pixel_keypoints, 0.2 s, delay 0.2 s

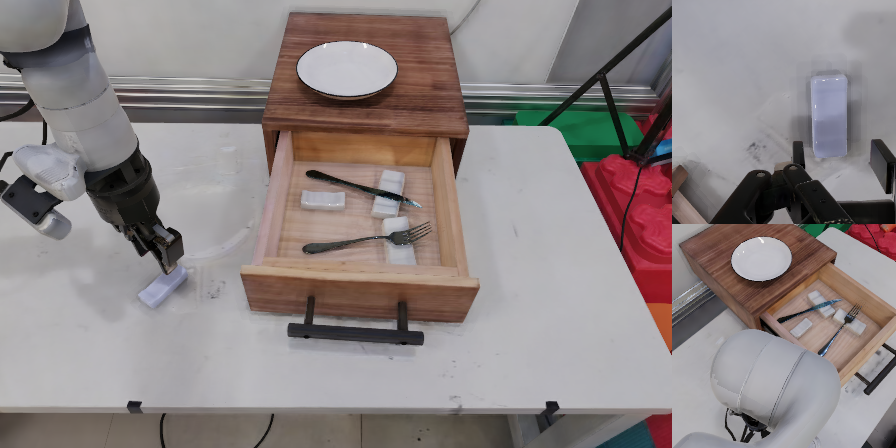R -262 47 666, -2 63 77, -82 -45 35, 52. Camera 622, 1 -64 -77

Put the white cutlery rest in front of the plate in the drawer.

R293477514339576511304540512
